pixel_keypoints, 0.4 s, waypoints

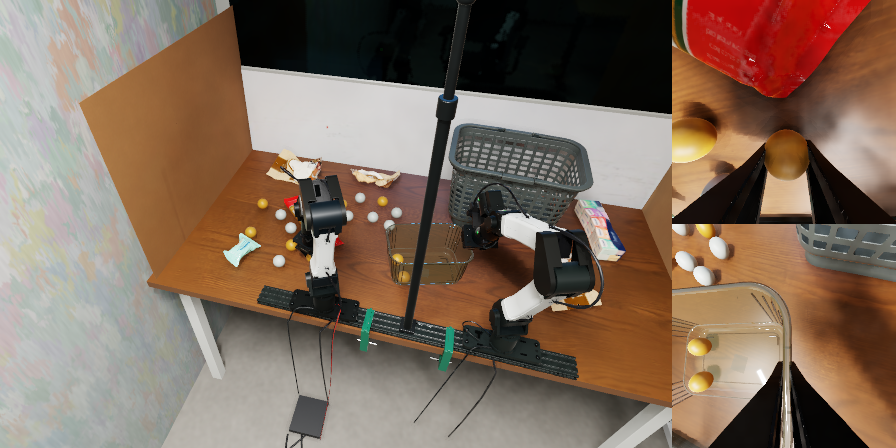R 409 58 1272, -13 27 95, 99 8 11, 7. L -79 108 1359, -4 65 76, 84 43 -33, 34. Camera 1022, 0 -74 -68

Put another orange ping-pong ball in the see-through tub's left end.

R649514501627529501634529500 L478509492483548494473539492
